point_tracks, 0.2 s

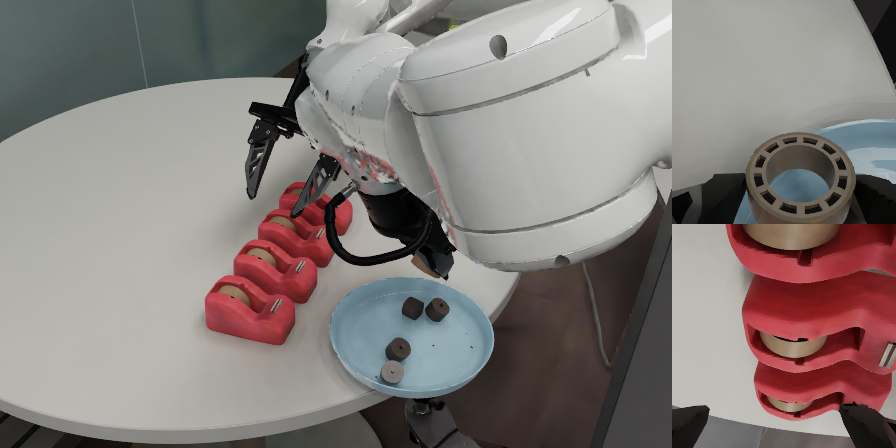R -76 -30 853, -41 91 -1, 90 41 -14, 48. L 109 47 814, 33 62 71, 57 48 -67, 39. Camera 562, 0 -82 -57
0: (314.7, 111.8, 0.854)
1: (250.6, 188.8, 0.857)
2: (299.7, 210.9, 0.848)
10: (401.1, 198.6, 0.728)
11: (444.7, 276.8, 0.794)
12: (411.9, 251.1, 0.834)

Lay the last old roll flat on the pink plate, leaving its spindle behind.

0: (326.1, 102.2, 0.877)
1: (264.3, 177.7, 0.880)
2: (311.2, 198.5, 0.871)
10: (406.1, 192.2, 0.745)
11: (438.9, 252.4, 0.831)
12: (426.4, 245.1, 0.843)
